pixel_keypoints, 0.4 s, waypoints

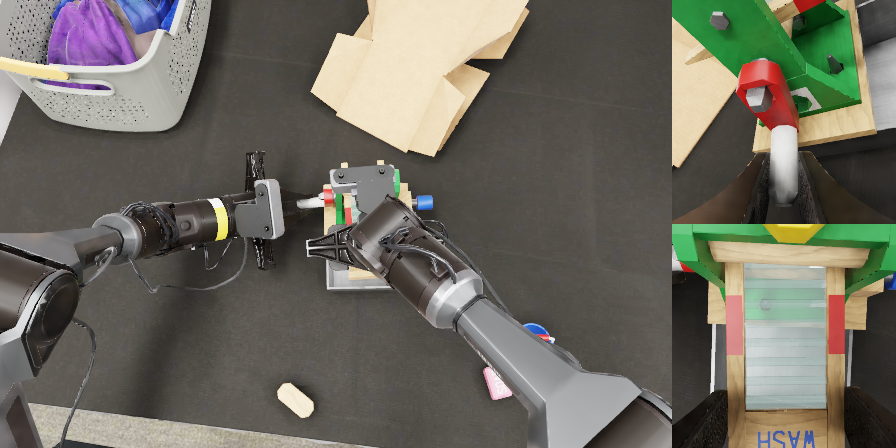R 46 28 773, -1 7 100, 100 -5 1, 59. L -46 -29 854, 80 -16 58, 8 98 16, 13. Camera 854, 0 -36 -93

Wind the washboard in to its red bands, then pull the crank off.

R540517502506528502559523502 L392520481468510483467489486
